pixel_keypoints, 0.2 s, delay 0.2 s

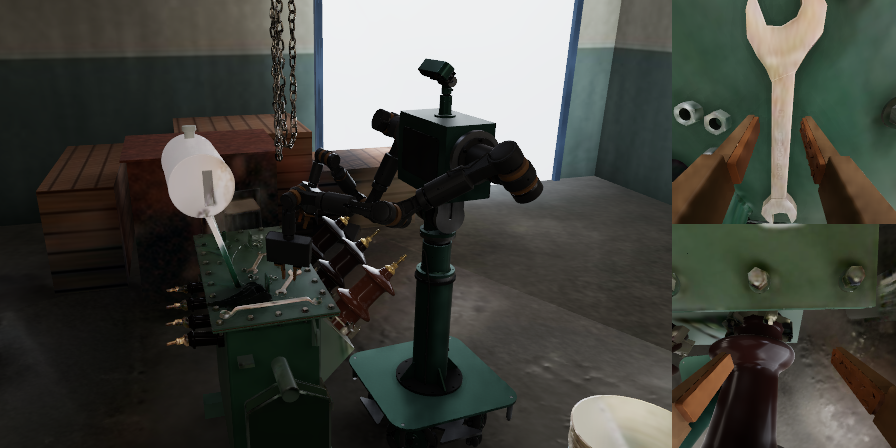R -133 -8 2340, -27 93 25, -31 -33 89, 72. L -152 169 1925, -3 86 51, 97 14 -17, 28. Camera 838, 0 -94 -34

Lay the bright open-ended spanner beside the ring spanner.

R474454501 L453532501462581500446577501
